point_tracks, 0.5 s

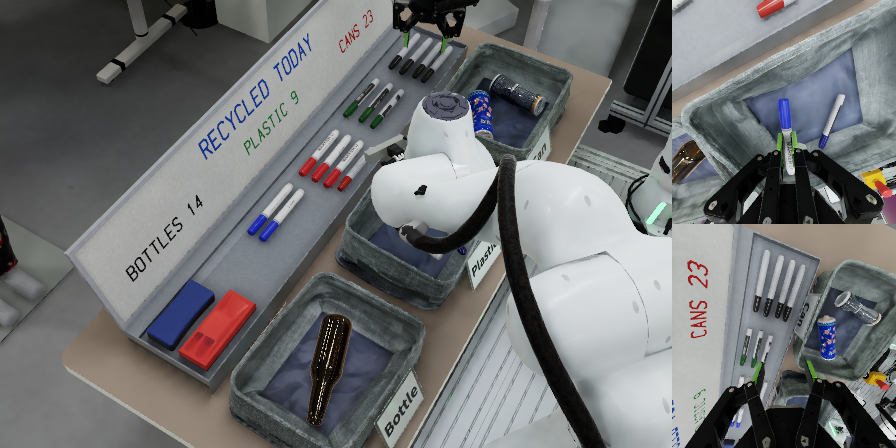R 180 -364 1546, -1 60 80, 98 16 -11, 69. L 141 10 1392, -7 53 85, 76 -52 39, 14. Camera 1199, 1 -60 -80
0: (431.1, -4.4, 1.450)
1: (402.9, 42.2, 1.551)
2: (446.6, 48.0, 1.541)
10: (423.9, 192.4, 1.290)
11: (419.4, 224.5, 1.398)
12: (406.1, 234.2, 1.385)

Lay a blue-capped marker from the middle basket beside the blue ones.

0: (431.0, -4.3, 1.450)
1: (402.9, 42.3, 1.551)
2: (446.6, 48.1, 1.541)
10: (400.8, 150.9, 1.215)
11: (391.4, 193.1, 1.317)
12: (389.6, 201.9, 1.305)
